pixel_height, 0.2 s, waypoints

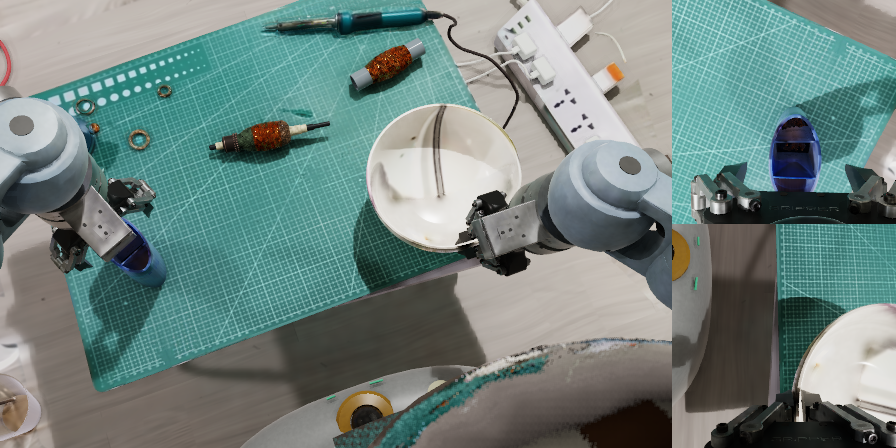R 152 985 238, -28 96 8, -33 -17 93, 9. L -258 964 242, 0 100 0, -73 1 -69, 86. Camera 1080, 0 97 26, 100 0 0

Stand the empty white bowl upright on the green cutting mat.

R428255098500500503491 L119240116500500500499
